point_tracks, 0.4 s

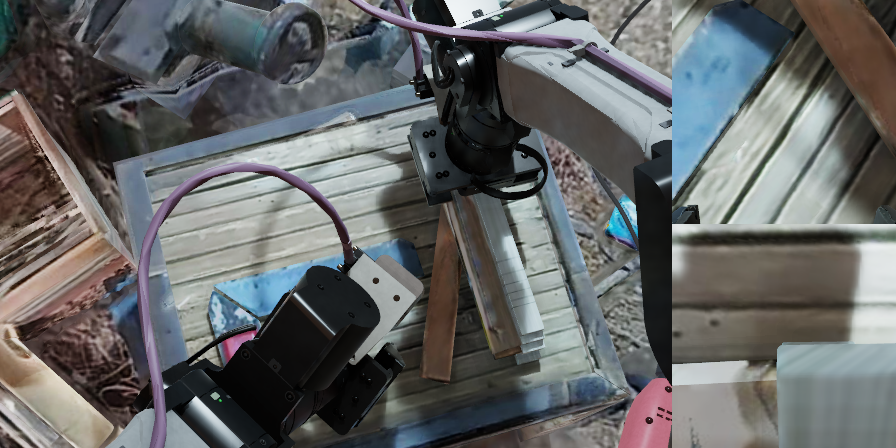R 117 -39 836, -3 32 95, 97 -23 11, 46. L 19 92 758, 40 -16 90, 75 62 -22, 53. Camera 799, 0 -33 -95
0: (485.3, 128.1, 0.722)
1: (427.5, 190.7, 0.832)
2: (495.3, 174.5, 0.839)
10: (295.6, 377.2, 0.650)
11: (391.5, 360.7, 0.750)
12: (326.1, 304.6, 0.767)

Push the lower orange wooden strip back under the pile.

0: (485.5, 127.6, 0.721)
1: (430.7, 189.1, 0.832)
2: (492.1, 174.5, 0.838)
10: (305.3, 373.3, 0.655)
11: (413.9, 361.4, 0.745)
12: (358.3, 292.7, 0.762)
